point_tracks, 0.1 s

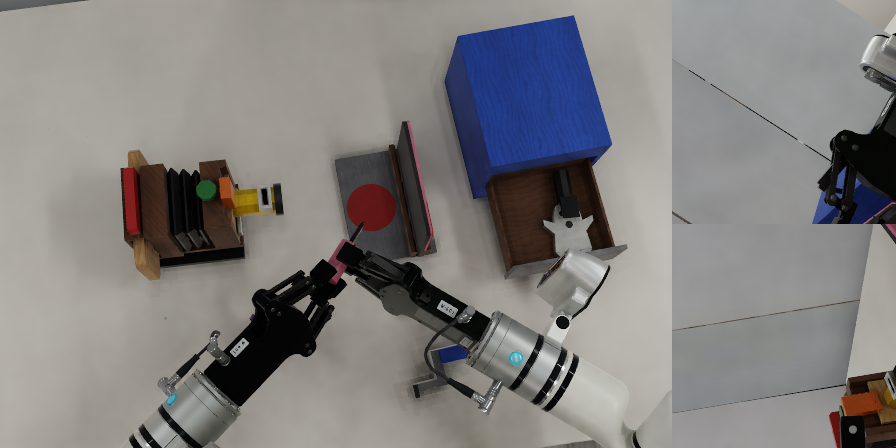R 15 35 775, -86 -50 13, -6 35 93, 16. L -10 53 767, 69 -70 19, 38 57 73, 17. Camera 921, 0 -26 -97
0: (466.2, 327.8, 0.759)
1: (354.0, 255.1, 0.758)
2: (351.0, 267.3, 0.792)
10: (232.5, 378.6, 0.744)
11: (333.0, 292.4, 0.781)
12: (317.2, 271.4, 0.754)

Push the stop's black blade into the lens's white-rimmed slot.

0: (466.2, 327.8, 0.759)
1: (354.6, 252.6, 0.751)
2: (350.4, 269.9, 0.799)
10: (232.4, 378.7, 0.744)
11: (329.5, 287.8, 0.774)
12: (321.0, 276.5, 0.759)
